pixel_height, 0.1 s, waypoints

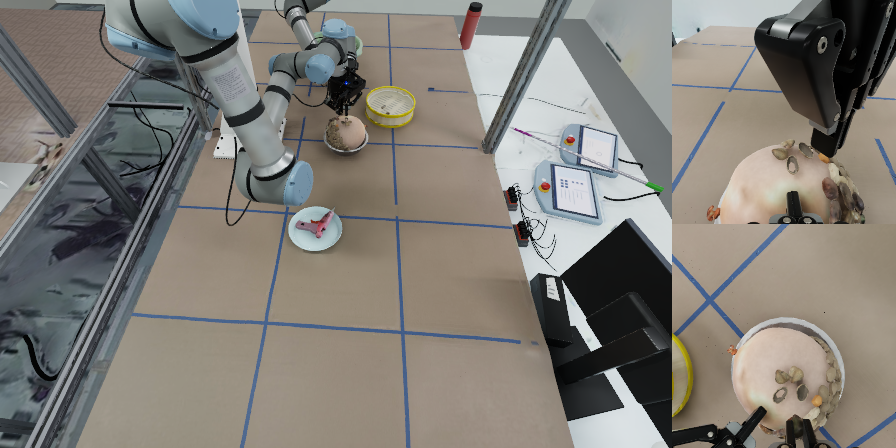R 12 805 1095, 4 99 13, -70 12 -70, 12. L 41 849 1137, 1 61 -79, -100 0 -1, 0. Camera 995, 0 82 58, 100 0 0

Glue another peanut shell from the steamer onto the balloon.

R339117161500499499489 L347113147500500500500
